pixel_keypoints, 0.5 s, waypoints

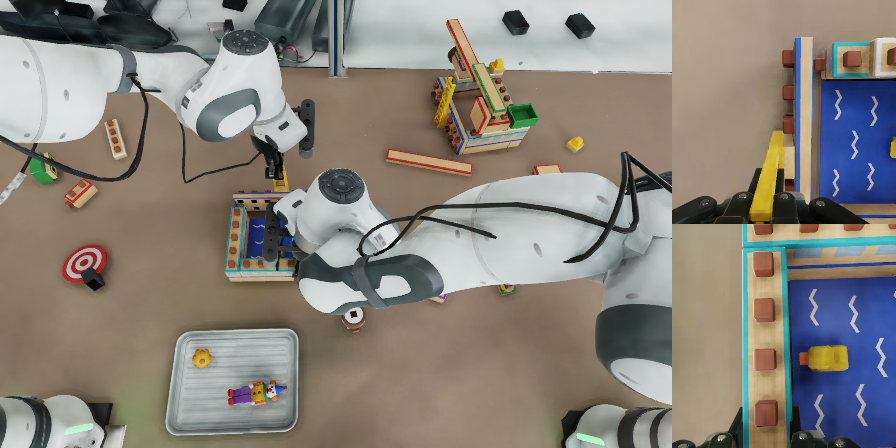R -84 94 911, -27 42 87, -1 -90 44, 32. L -129 -115 936, 2 47 88, 1 88 -47, 10. Camera 904, 1 -45 -89

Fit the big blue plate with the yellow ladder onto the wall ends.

R475534510464570516465558501 L434375500442431502443420498
